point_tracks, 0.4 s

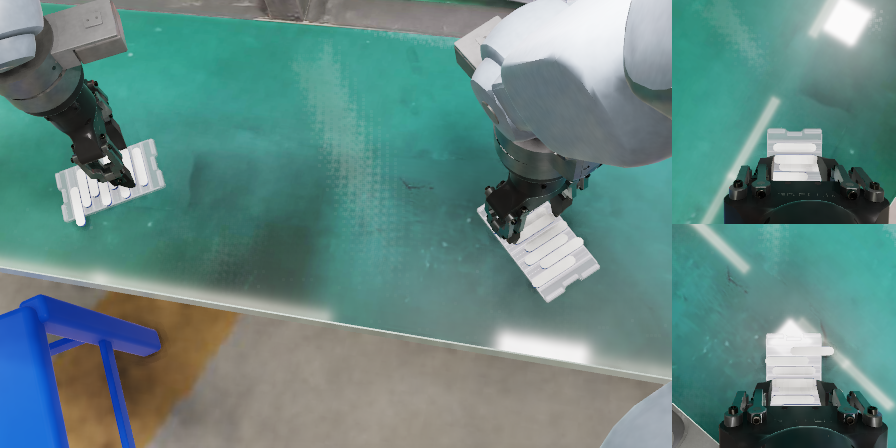R 195 1 871, 17 37 91, 84 -53 5, 48. L -235 -66 981, 17 36 92, 29 87 -39, 48. Camera 861, -17 -36 -92
0: (538.1, 174.3, 0.762)
1: (505.0, 243.4, 0.870)
2: (562.0, 206.8, 0.873)
10: (77.2, 113.4, 0.871)
11: (131.0, 190.4, 0.968)
12: (119.3, 139.0, 0.995)

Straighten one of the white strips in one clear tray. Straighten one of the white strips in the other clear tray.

0: (537.9, 177.5, 0.767)
1: (506.7, 244.7, 0.875)
2: (560.3, 210.2, 0.879)
10: (79.5, 115.2, 0.877)
11: (132.5, 190.3, 0.974)
12: (121.5, 141.5, 0.999)
